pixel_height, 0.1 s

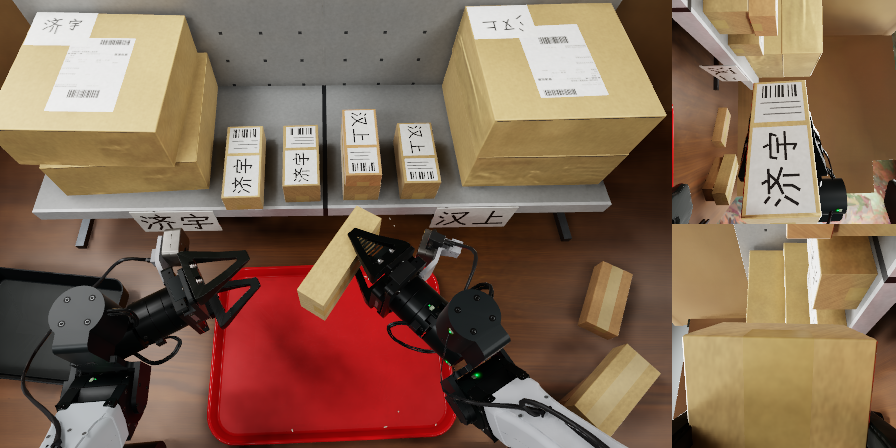R 34 545 244, -69 2 73, 0 100 -2, 62. L -115 539 202, 88 0 48, 0 -100 1, 93. Camera 784, 1 89 46, 100 -1 0

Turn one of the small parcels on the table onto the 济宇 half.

R357246243502501500460 L245274246500500500501
